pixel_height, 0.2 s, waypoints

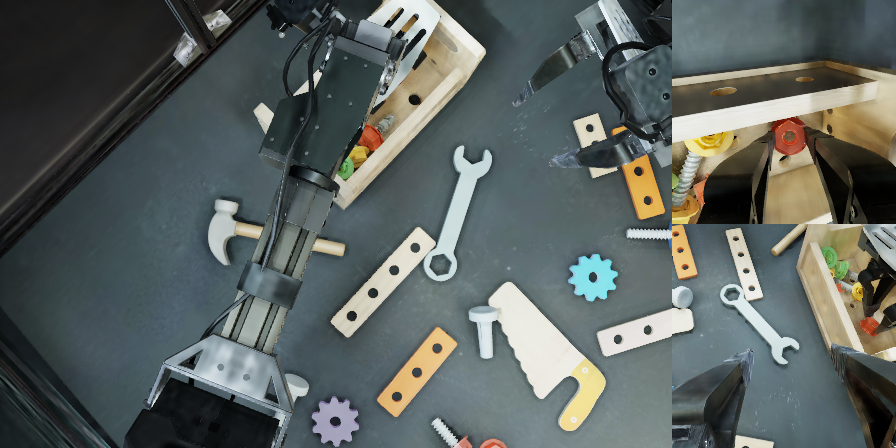R 194 614 122, -68 66 -33, -52 -11 85, 59. L 54 723 210, 16 94 29, 66 -32 68, 23. Camera 763, 0 100 5, 100 0 0

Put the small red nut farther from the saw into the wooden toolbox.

R543128149 L387070040500500500522
